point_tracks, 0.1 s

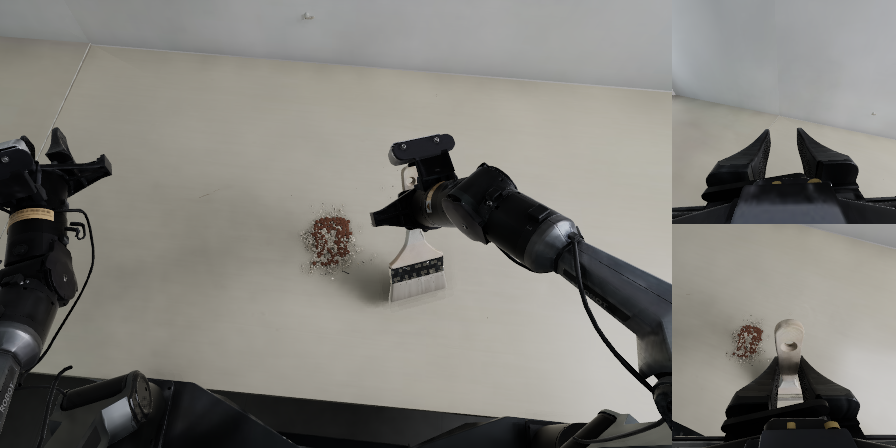R 117 -27 717, -16 -1 99, 96 -23 15, 23. L -385 -107 617, -30 -78 55, 95 -28 13, 35. Camera 790, 1 -43 -90
0: (443.2, 203.8, 0.598)
1: (399.6, 209.3, 0.713)
2: (426.2, 202.9, 0.720)
10: (38.6, 213.0, 0.551)
11: (64.6, 137.4, 0.620)
12: (21.0, 148.3, 0.613)

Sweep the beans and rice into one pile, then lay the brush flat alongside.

0: (396.2, 229.8, 0.583)
1: (353.2, 214.4, 0.691)
2: (365.0, 208.7, 0.696)
10: (38.6, 212.9, 0.551)
11: (64.6, 137.2, 0.620)
12: (20.9, 148.1, 0.613)
